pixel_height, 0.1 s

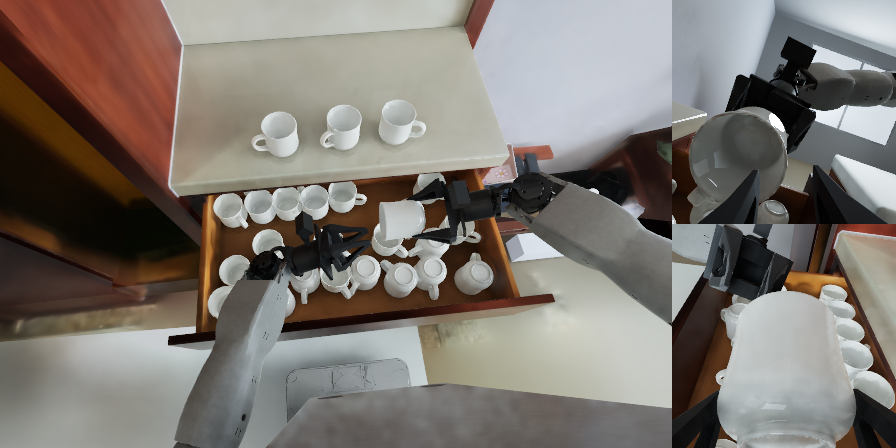R 166 618 287, -93 37 -5, -10 -12 99, 76. L 58 612 240, 92 -32 22, 11 -34 -93, 32. Base. Head -6 66. Camera 897, 0 91 40, 100 0 0

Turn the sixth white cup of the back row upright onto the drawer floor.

R415217281500500501460 L364238286500500500501 B500500500
